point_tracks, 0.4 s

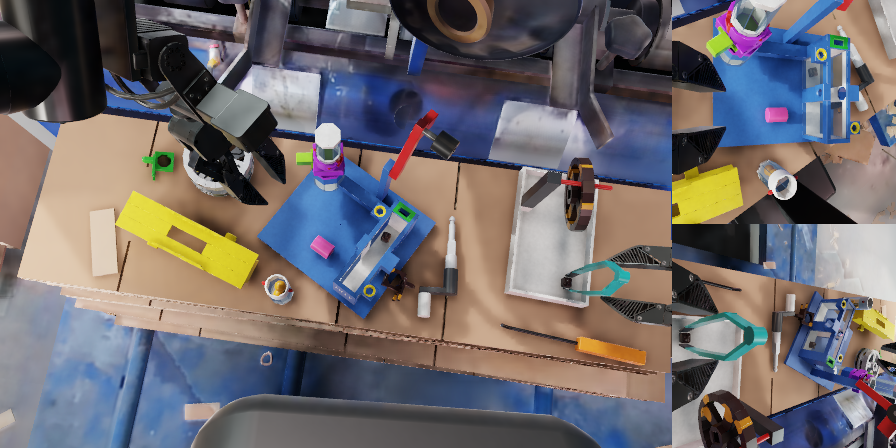R 349 72 724, -71 -3 70, 18 -97 14, 41. L -93 -51 773, 37 50 78, -61 77 -20, 32. Camera 773, 0 -25 -97
0: (728.9, 292.9, 0.639)
1: (612.1, 306.1, 0.720)
2: (617.6, 258.1, 0.728)
10: (218.5, 129.7, 0.679)
11: (253.9, 200.7, 0.767)
12: (278.7, 171.1, 0.778)

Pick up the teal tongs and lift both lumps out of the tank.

0: (736.6, 286.5, 0.592)
1: (610.0, 297.3, 0.673)
2: (617.9, 247.8, 0.681)
10: (218.5, 129.9, 0.679)
11: (253.8, 201.0, 0.768)
12: (278.7, 171.2, 0.778)
